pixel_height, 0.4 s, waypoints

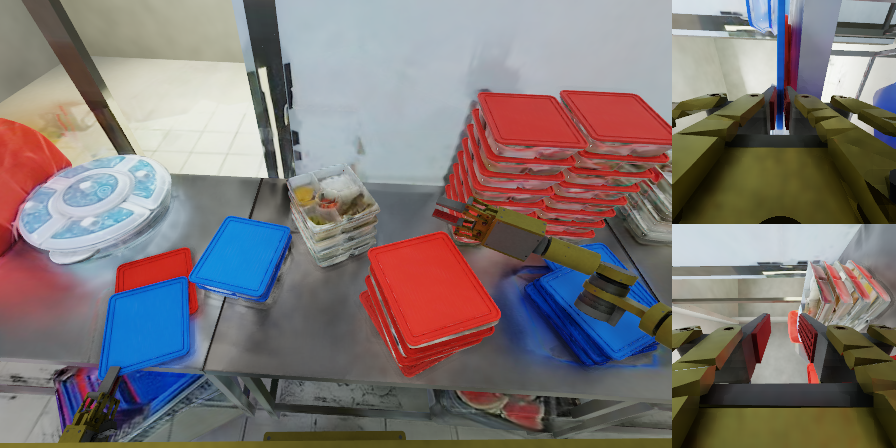R 243 530 505, -87 0 50, 0 100 -1, 31. L -510 790 220, 3 0 100, 1 100 0, 7. Base. Head 0 49. Camera 810, 0 76 65, 100 0 0

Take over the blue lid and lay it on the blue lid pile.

R442209280500500500501 L057366157494458500493 B500500500 E500500
